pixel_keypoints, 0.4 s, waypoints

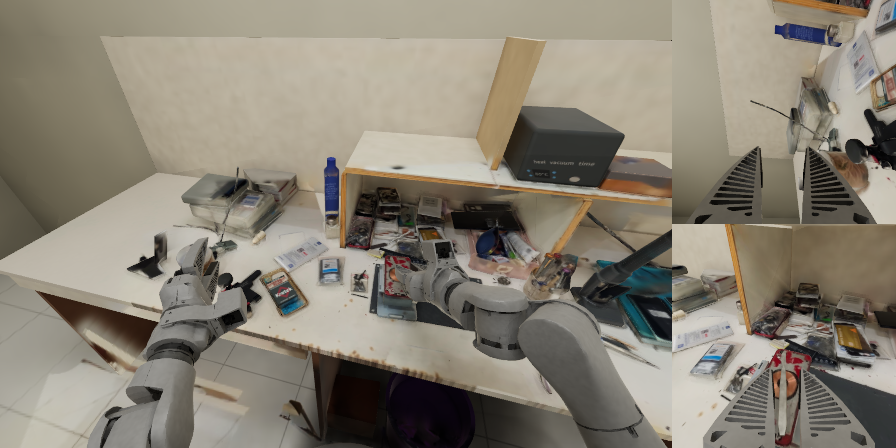R 182 116 708, -13 -4 99, 99 -9 13, 34. L -277 67 588, -20 -50 84, 12 84 53, 57. Base. Camera 633, 0 -81 -59

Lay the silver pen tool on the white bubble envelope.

R597572464563558469586554471 L360605500380567503365522497 B500500500
